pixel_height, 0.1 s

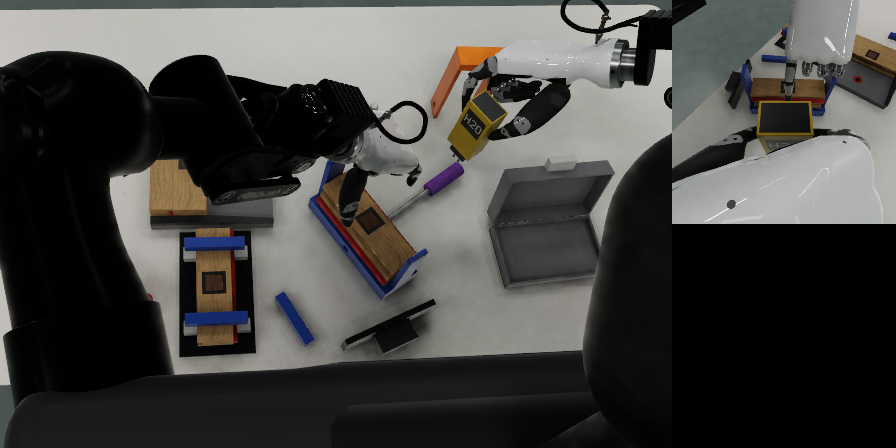R 276 681 445, -59 65 -49, -64 0 77, 39, tips -36 116 223, -30 171 204, -40 120 159, -60 125 150, -80 130 142. L 160 758 368, 19 93 -33, 80 5 60, 89, tips 34 87 226, 23 195 200, 41 123 159, 61 128 151, 82 134 144. Camera 879, 13 91 40, 99 -14 0

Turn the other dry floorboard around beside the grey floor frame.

R479123197500500500461t500500500i500499500l500500500 L387214118496499504504t500501500i500500500
